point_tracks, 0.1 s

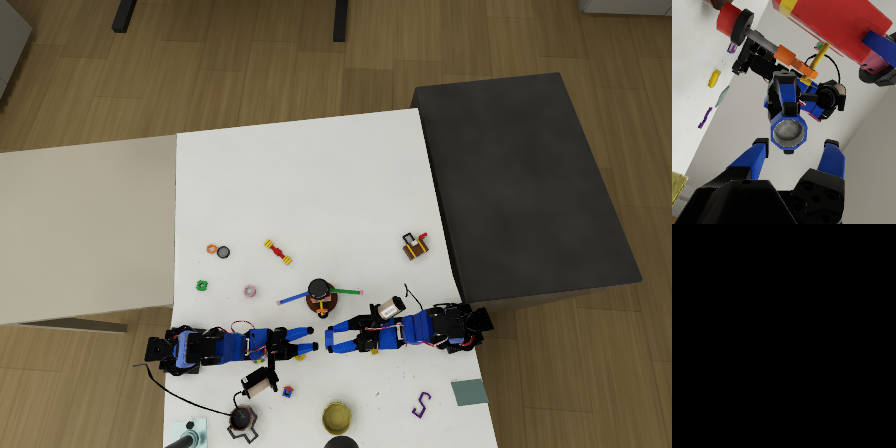R -4 238 749, -100 5 -2, -5 -65 76, 36. L -53 247 754, 99 -8 -8, -11 -77 -63, 49. Camera 894, -1 -33 -94
0: (391.5, 334.4, 0.751)
1: (334.9, 350.1, 0.727)
2: (333.7, 326.3, 0.770)
10: (255.2, 344.5, 0.763)
11: (308.4, 331.8, 0.732)
12: (313.5, 350.4, 0.776)

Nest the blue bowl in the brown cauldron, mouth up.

0: (391.5, 334.5, 0.751)
1: (334.8, 347.8, 0.731)
2: (333.8, 328.3, 0.766)
10: (255.4, 344.3, 0.763)
11: (308.5, 331.5, 0.732)
12: (313.7, 350.3, 0.776)
